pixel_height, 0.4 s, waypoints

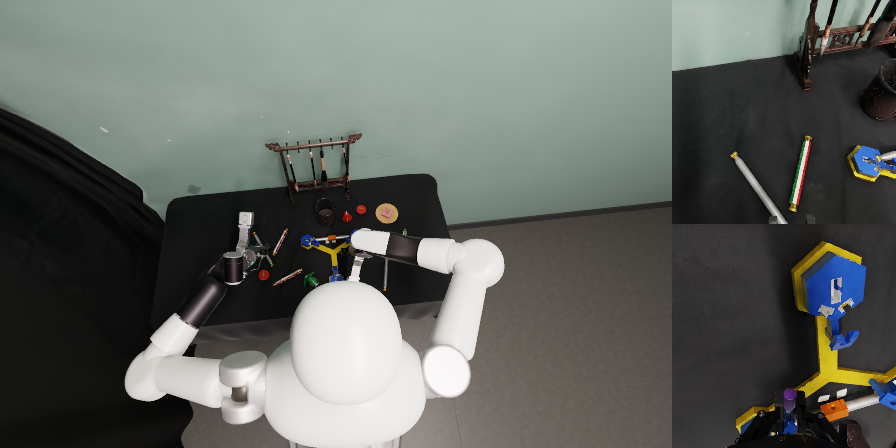R 26 1207 447, -19 96 19, -97 -21 10, 11. L -305 1119 451, 9 80 59, 99 -4 -10, 27. Camera 1267, -2 90 44, 100 2 0

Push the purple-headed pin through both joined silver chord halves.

R346250069476528523489 L261244139494465500501
